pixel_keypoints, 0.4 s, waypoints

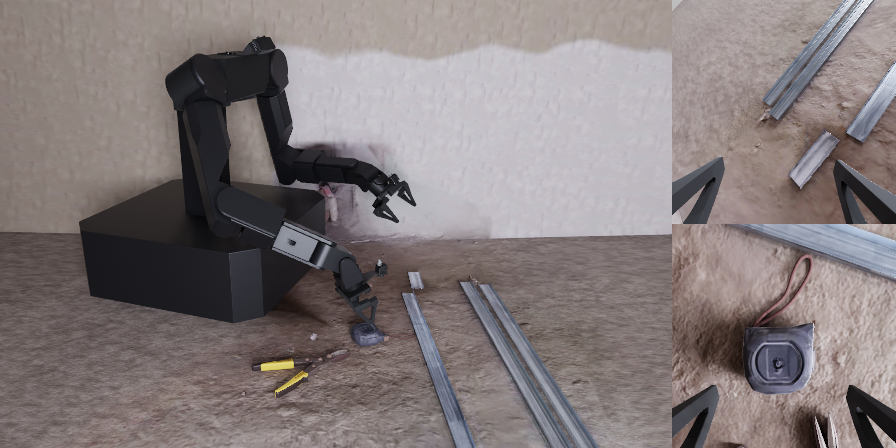R 72 234 1650, 33 83 44, 37 31 -88, 99. L 220 -40 1978, 71 69 -15, -67 59 -46, 88. Camera 878, 0 -94 -34

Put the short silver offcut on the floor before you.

R513582509518618511538649508 L552461503562518514585494501
